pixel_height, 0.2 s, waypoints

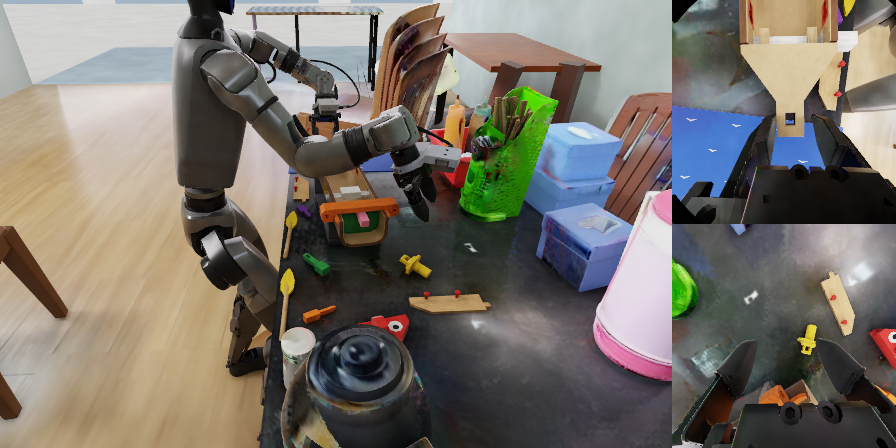R 177 401 687, 45 88 -15, -37 3 -93, 64. L -26 427 1078, 5 87 -49, -99 -3 -16, 39. Camera 519, 0 54 84, 100 0 0

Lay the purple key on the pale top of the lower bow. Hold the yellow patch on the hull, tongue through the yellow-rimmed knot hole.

R422221097502505512501 L328139103501498497502
